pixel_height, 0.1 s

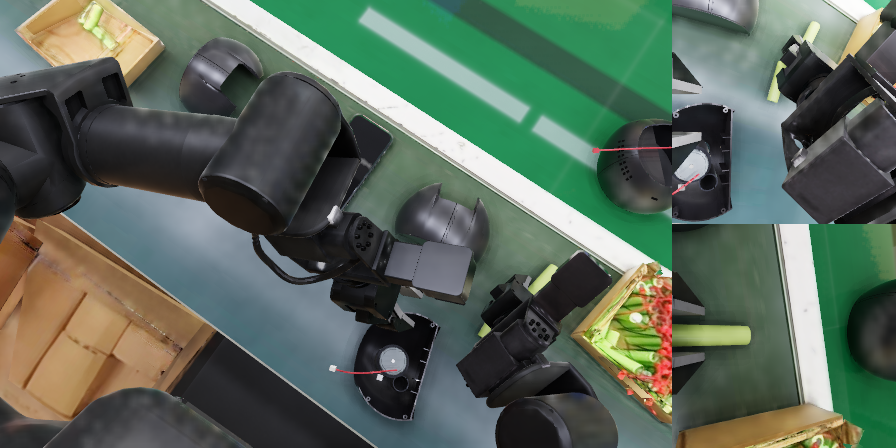R 269 812 95, 42 81 41, 70 0 -71, 29. L 81 701 69, 46 85 -24, -32 -9 -94, 30. Camera 833, 0 97 23, 100 0 0

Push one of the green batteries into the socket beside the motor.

R531295019499500501471 L405305132500500500499
